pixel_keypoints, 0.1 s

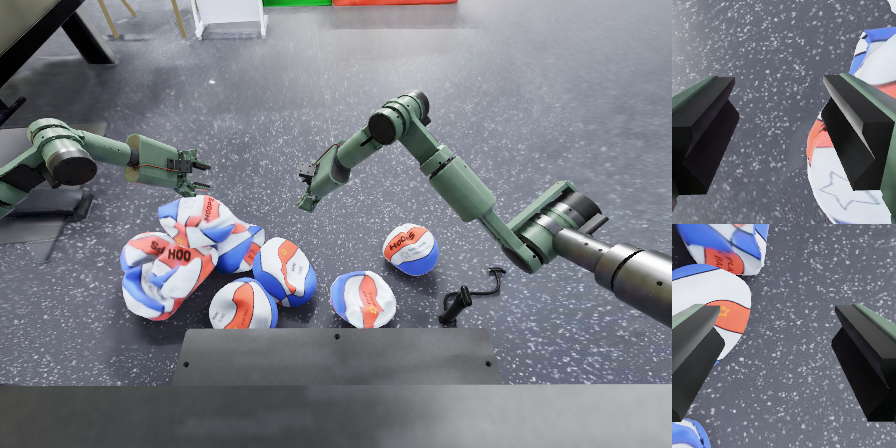R -80 -79 791, -48 23 85, 21 -91 36, 54. L -340 -120 824, 36 6 93, 1 100 -7, 41. Base. Camera 927, 0 -59 -81

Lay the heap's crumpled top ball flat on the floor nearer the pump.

R490427500464470502472435498 L329414500369450500369411500 B501510510
